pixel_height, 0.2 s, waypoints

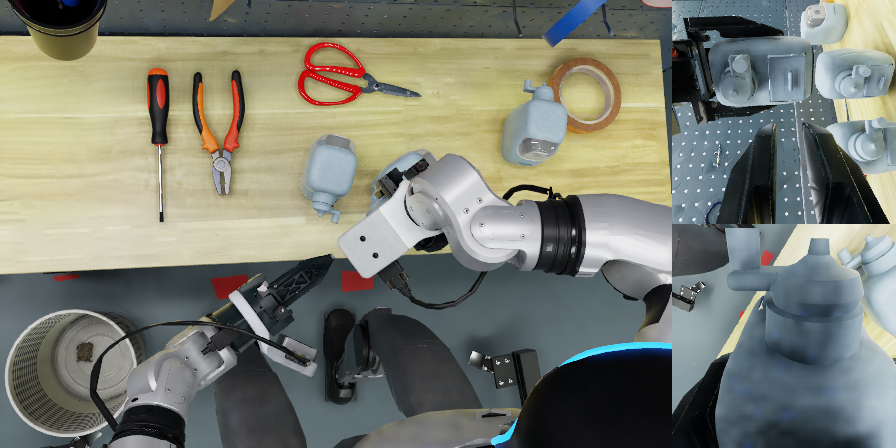R 207 727 82, 2 100 -2, -61 3 79, 60. L 121 737 31, 81 2 59, -1 100 -1, 15. Camera 876, 18 98 10, 98 -18 0

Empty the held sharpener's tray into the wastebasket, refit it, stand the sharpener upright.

R393216155501503502460 L335255141501500499502
